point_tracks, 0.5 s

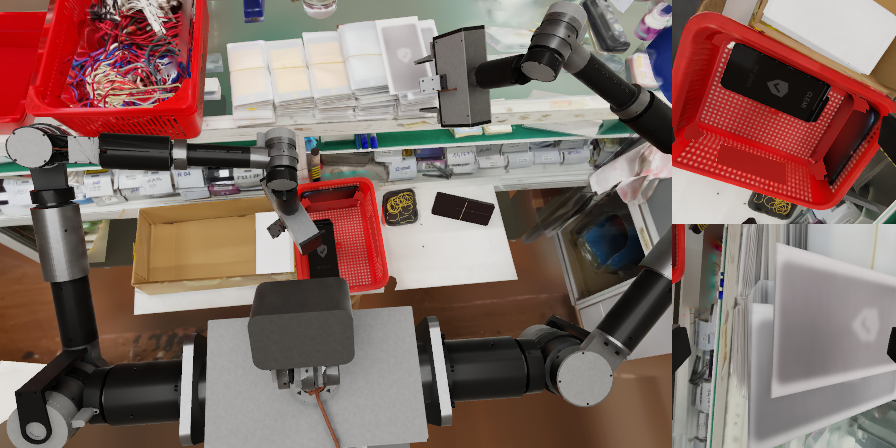R 166 -263 890, -37 -18 91, -16 -96 -25, 81. L -87 14 1021, 0 29 96, -53 -81 24, 82. Camera 1250, -1 -36 -93
0: (461.7, 79.6, 0.781)
1: (426.0, 113.0, 0.903)
2: (420.2, 58.3, 0.878)
10: (291.4, 213.5, 0.906)
11: (284.5, 211.5, 1.033)
12: (308.2, 249.6, 1.009)

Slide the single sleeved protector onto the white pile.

0: (461.6, 77.2, 0.782)
1: (426.4, 110.5, 0.905)
2: (420.4, 55.7, 0.879)
10: (292.2, 213.8, 0.908)
11: (285.6, 211.8, 1.035)
12: (309.1, 249.9, 1.010)
